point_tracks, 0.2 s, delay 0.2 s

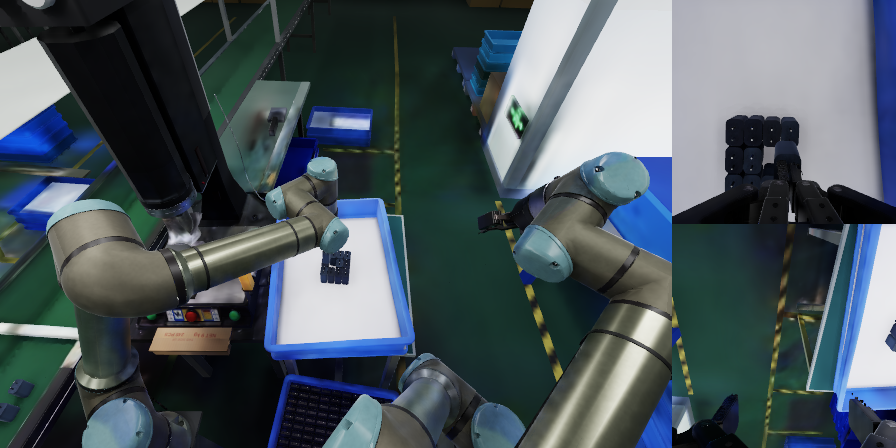R 382 12 733, -1 24 97, -100 -1 0, 88. L -32 76 1014, 1 70 72, -100 -6 6, 4. Camera 997, -1 -67 -74
0: (532.5, 215.2, 0.617)
1: (524.0, 229.4, 0.733)
2: (477.7, 228.9, 0.733)
10: (325.0, 221.3, 0.928)
11: (322.5, 247.4, 1.015)
12: (329.9, 247.9, 1.014)

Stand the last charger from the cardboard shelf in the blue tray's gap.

0: (532.5, 215.2, 0.617)
1: (524.0, 229.4, 0.733)
2: (477.7, 228.8, 0.733)
10: (331.5, 221.3, 0.960)
11: (329.1, 246.9, 1.046)
12: (335.2, 247.3, 1.044)
